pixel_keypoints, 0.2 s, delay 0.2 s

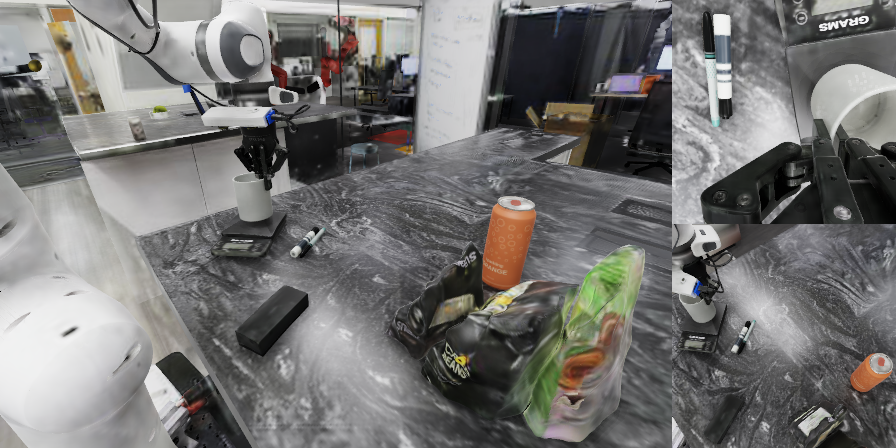R -161 -91 765, 4 90 43, -94 -11 31, 7. Camera 385, -4 -89 -45

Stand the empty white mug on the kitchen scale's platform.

R420369503432448508424447506
